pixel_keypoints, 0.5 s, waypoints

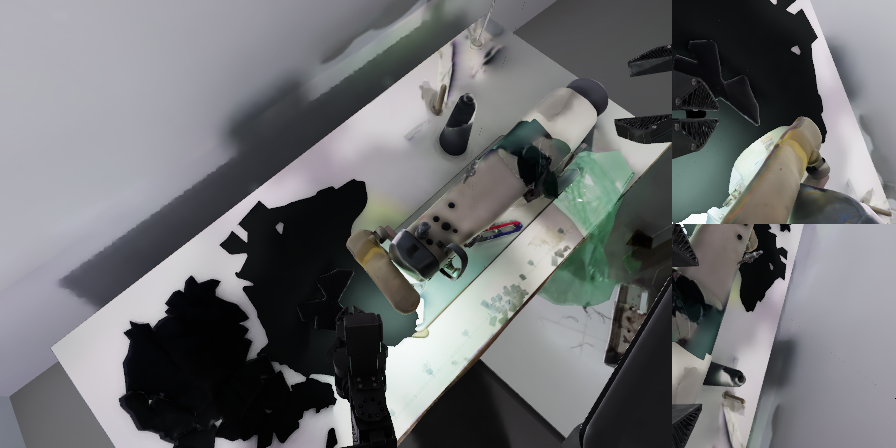R 386 -181 635, -73 -5 68, 41 -83 39, 108. L 26 156 764, -7 -42 90, 100 -8 4, 9. Camera 848, 0 -40 -91

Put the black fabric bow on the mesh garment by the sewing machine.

L568728549562654543551655544
